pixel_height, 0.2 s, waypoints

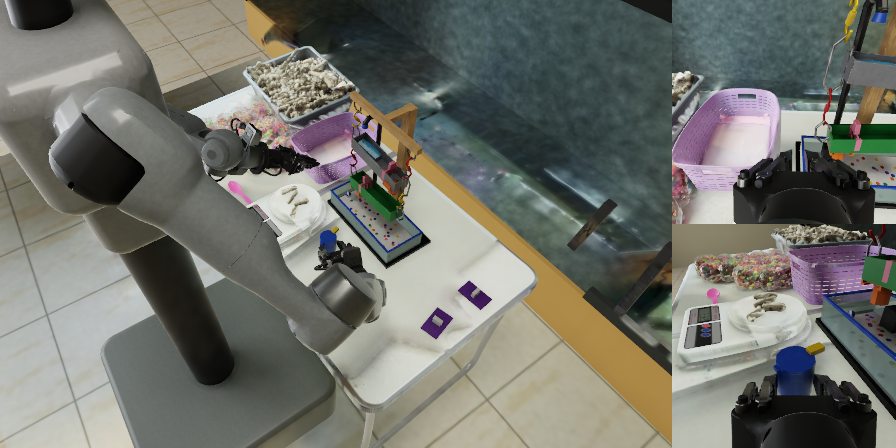R -20 1041 780, -28 50 82, 95 0 32, 45. L -58 885 942, 73 51 45, 56 -7 -82, 17. Camera 1059, 0 77 63, 100 0 0

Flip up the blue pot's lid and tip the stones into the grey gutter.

R329244018499500500455 L315162175500500499501
